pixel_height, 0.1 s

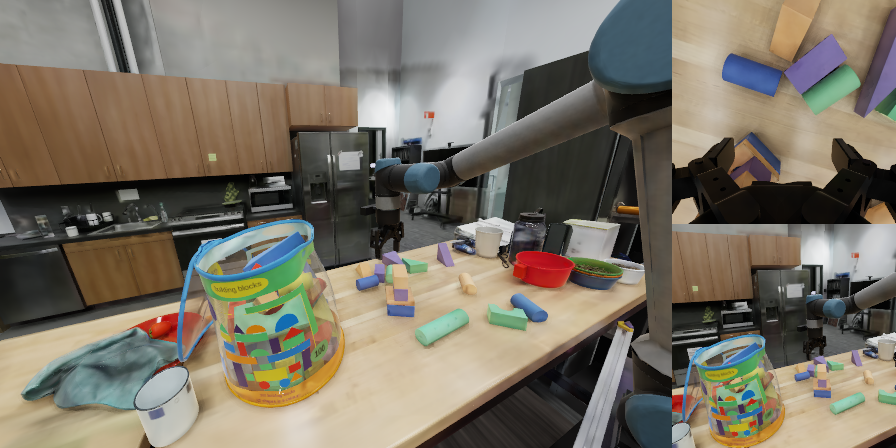R 155 296 662, 0 100 -1, 78 0 63, 85. Camera 431, -2 27 96, 100 7 0

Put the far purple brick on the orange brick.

R382254105500443500501
